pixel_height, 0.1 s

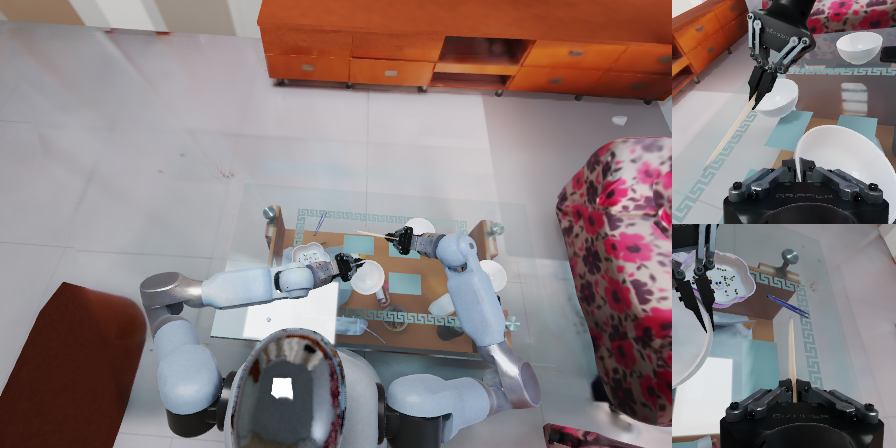R 194 1065 456, -52 73 45, 17 -43 89, 5. L 118 1083 371, 71 58 40, 31 24 -92, 7. Camera 1226, 2 90 43, 100 -2 0

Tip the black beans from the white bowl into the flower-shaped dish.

R385236161500500500495 L373263131481495496493
